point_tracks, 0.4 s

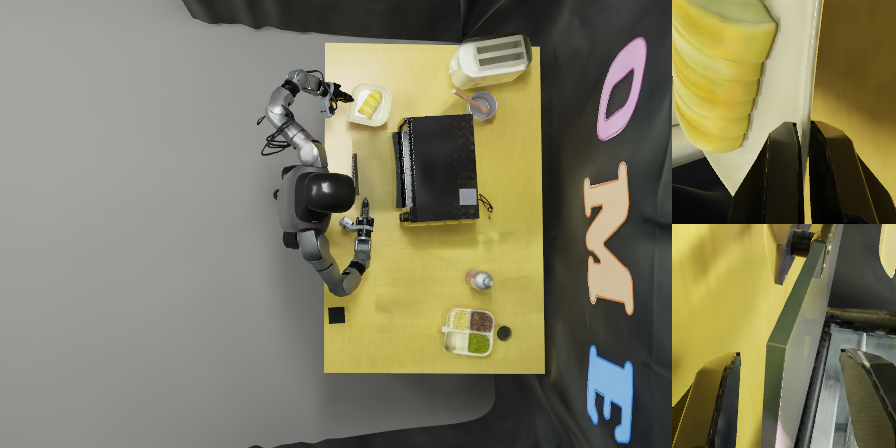R 106 -77 1949, 6 -96 29, 5 -28 -96, 35. L 52 -433 1899, 80 18 57, -56 -10 82, 3. Camera 1988, 2 -2 -100
0: (364.2, 234.8, 1.915)
1: (364.9, 205.0, 1.976)
2: (366.4, 200.0, 1.923)
10: (322.8, 88.9, 1.830)
11: (348.9, 100.4, 1.908)
12: (352.8, 99.8, 1.889)

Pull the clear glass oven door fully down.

0: (364.2, 234.8, 1.915)
1: (364.9, 205.0, 1.975)
2: (366.4, 200.0, 1.923)
10: (328.3, 93.8, 1.821)
11: (352.6, 110.7, 1.898)
12: (355.8, 110.9, 1.881)
